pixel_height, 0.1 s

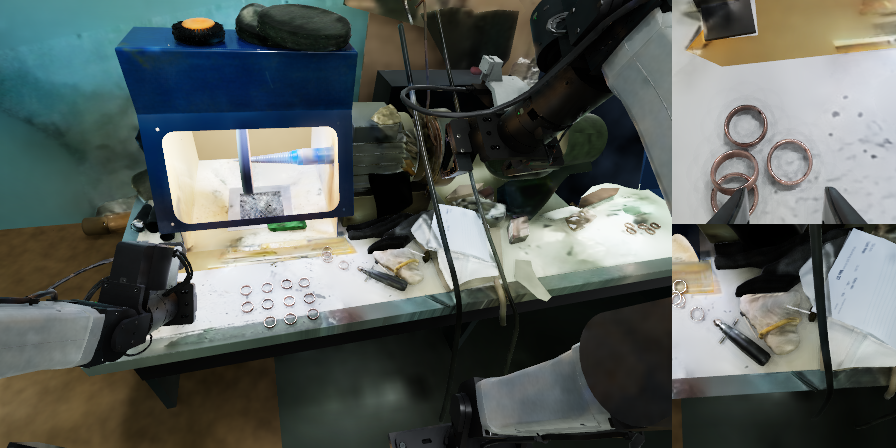R 225 246 402, -9 88 47, 99 1 17, 98. L -253 528 350, -10 72 68, 99 2 13, 31. Camera 569, 5 68 73, 100 -8 0

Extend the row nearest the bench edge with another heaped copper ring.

R478168323500500500500 L186295043500502500501
